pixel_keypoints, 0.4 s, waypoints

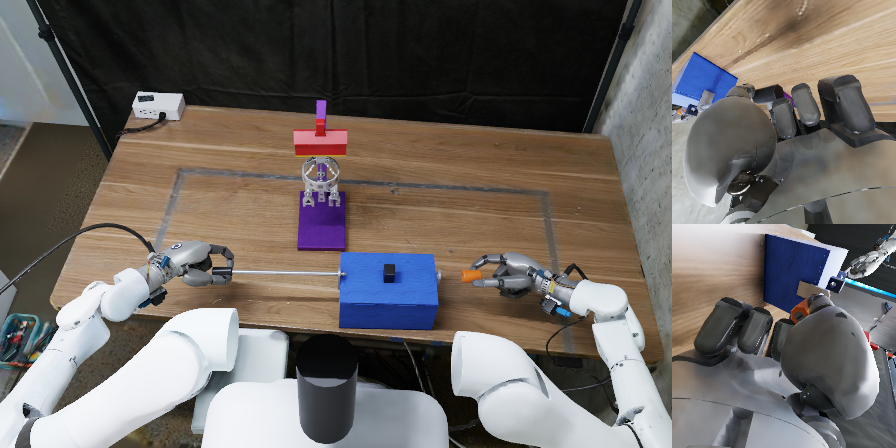R 313 123 1344, -99 12 8, -2 40 -91, 25, tips 11 -143 237, 15 -180 242, 17 -136 140, 37 -141 133, 51 -143 120. L -241 110 1346, 61 45 65, -3 -81 59, 18, tips -34 149 236, -33 176 237, -8 145 143, 13 145 141, 30 153 122. Camera 1292, 1 -59 -81

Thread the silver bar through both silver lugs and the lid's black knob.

R691572500636578492638584508t500500500i500500500m500500500 L360539500401566496400577504i500500500r500500500
